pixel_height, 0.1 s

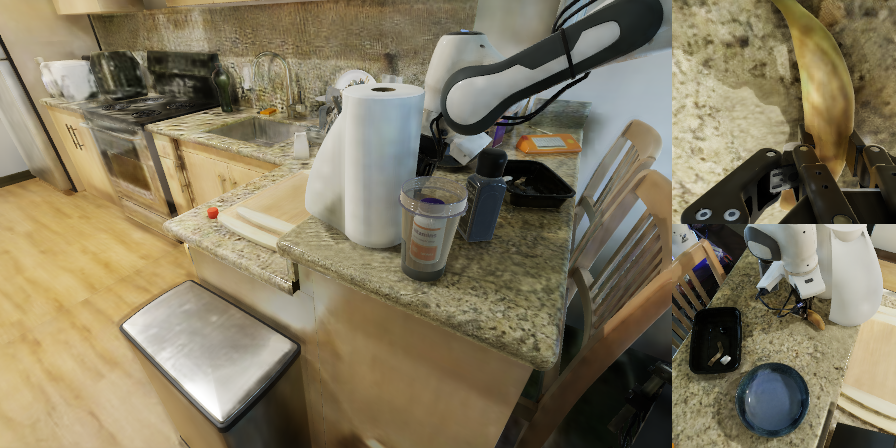R 175 361 690, -14 98 11, -62 0 -78, 28. Camera 377, -1 53 85, 100 2 0

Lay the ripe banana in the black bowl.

R416188041500500500499
